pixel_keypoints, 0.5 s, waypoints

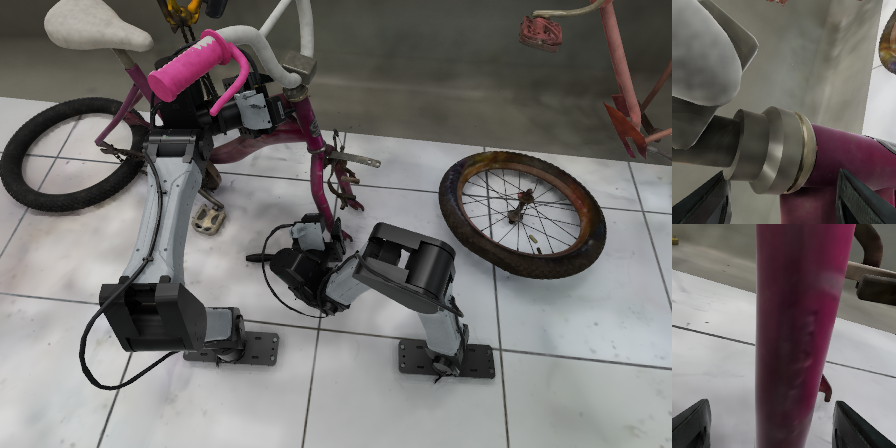R -26 -1 944, 17 -77 62, 95 -3 -30, 61. L -94 -229 721, 81 -41 43, 24 88 40, 56. Camera 918, 0 -49 -87

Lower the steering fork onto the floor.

R483585459471517460509513463 L389344527454348527443284532
